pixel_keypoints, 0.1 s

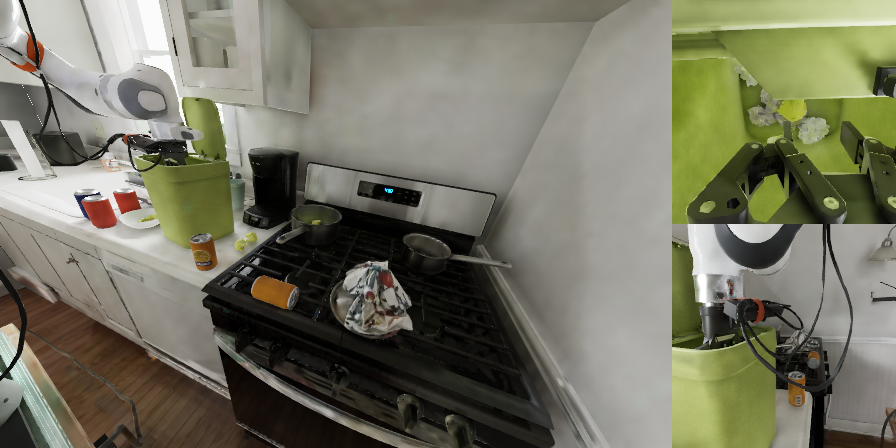R -538 -123 709, -11 87 49, -86 -33 40, 50. Camera 438, 10 -89 -44

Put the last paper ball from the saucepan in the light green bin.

R339396484355452489345446485
